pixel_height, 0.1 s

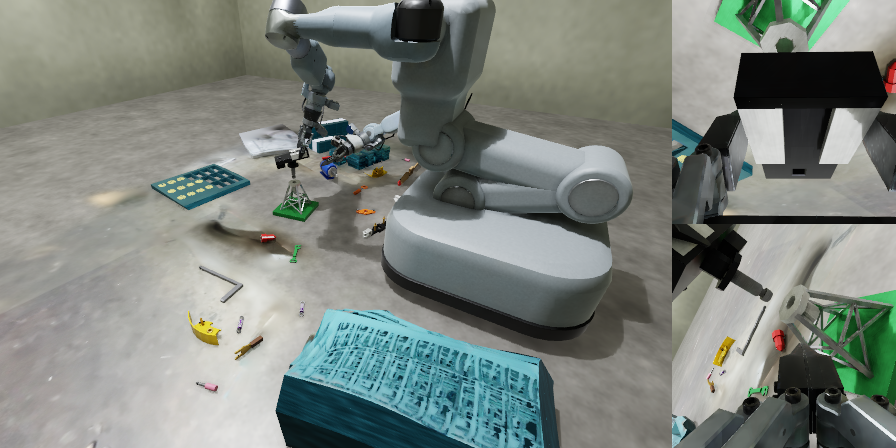R -51 593 1397, -77 29 -57, -17 77 62, 0. L -143 513 1302, -33 94 -10, 23 -2 -97, 60. Camera 770, 0 54 84, 100 -1 0

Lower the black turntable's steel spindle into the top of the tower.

R323165178500500500500 L299153263501497500459
